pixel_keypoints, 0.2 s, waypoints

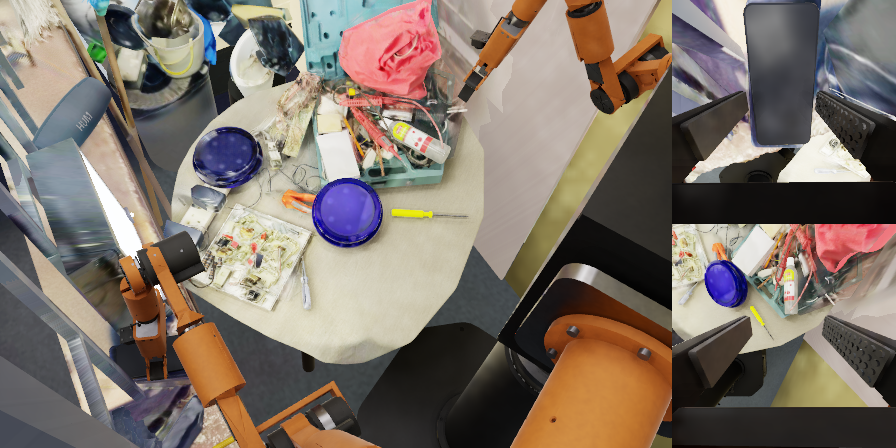R 273 -275 1167, -19 38 90, 59 -69 42, 73. L -316 237 1063, -13 52 84, -17 -85 50, 70. Camera 1202, 0 -52 -86

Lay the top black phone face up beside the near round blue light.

R662236500 L318658500327657501328732499
